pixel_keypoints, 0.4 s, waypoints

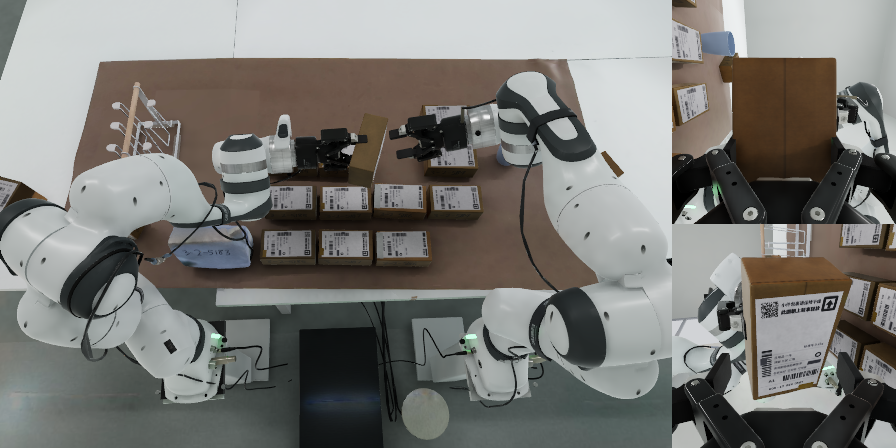R 130 -179 971, -95 15 27, 30 34 89, 88. L 69 -175 991, 100 -6 1, -2 -37 -93, 79. Camera 1135, -1 -37 -93

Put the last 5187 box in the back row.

R598371505541368503549403504 L480393503530378522529399485
